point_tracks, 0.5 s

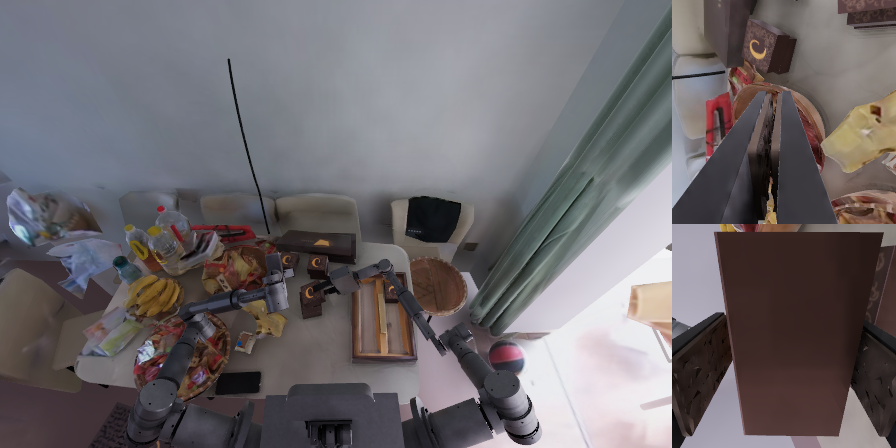R -71 283 1299, -91 39 13, 34 56 75, 54. L -212 187 1151, -11 12 99, 19 98 -10, 1. Camera 1303, -1 -66 -75
0: (345.2, 280.9, 1.284)
1: (315.5, 287.8, 1.271)
2: (322.3, 294.8, 1.327)
10: (276.6, 275.8, 1.033)
11: (279.5, 277.2, 1.150)
12: (278.5, 271.6, 1.152)

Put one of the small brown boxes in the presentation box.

0: (345.4, 280.0, 1.279)
1: (316.6, 287.9, 1.275)
2: (321.4, 292.8, 1.314)
10: (276.5, 275.8, 1.033)
11: (279.5, 277.4, 1.150)
12: (278.5, 271.4, 1.152)
